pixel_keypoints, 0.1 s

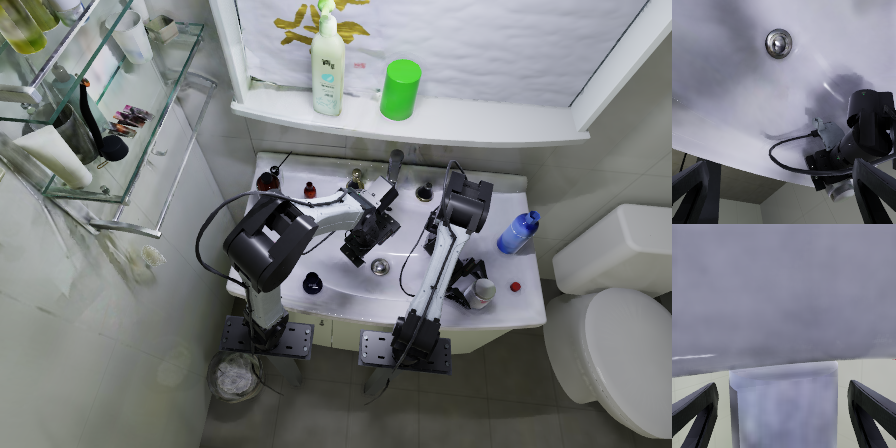R 384 194 1043, 64 77 -3, 73 -59 35, 88. L 101 59 966, 30 41 86, 72 -69 7, 98. Camera 1031, 2 -48 -88

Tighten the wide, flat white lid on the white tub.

R611555500625625499651585502 L528506500556508500522560500
